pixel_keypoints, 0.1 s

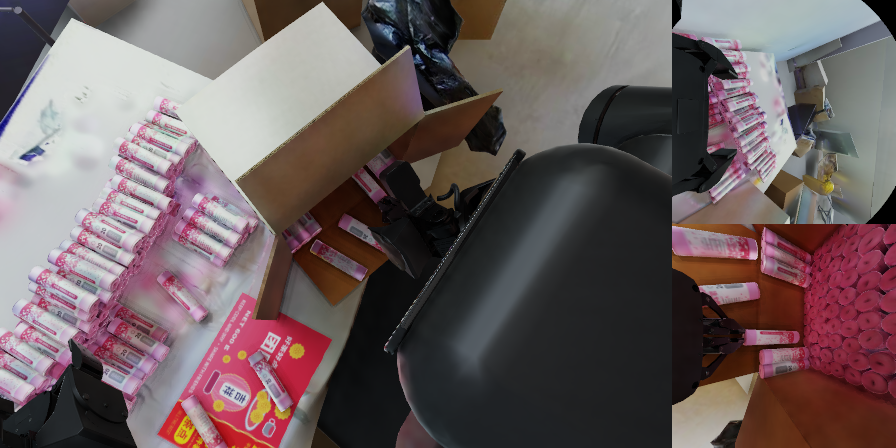R 100 -36 945, -37 -27 89, 77 -63 12, 6. L -397 188 645, -53 -52 67, 77 -62 13, 105. Camera 946, 0 -19 -98

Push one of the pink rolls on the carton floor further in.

R576487503541469503551457503
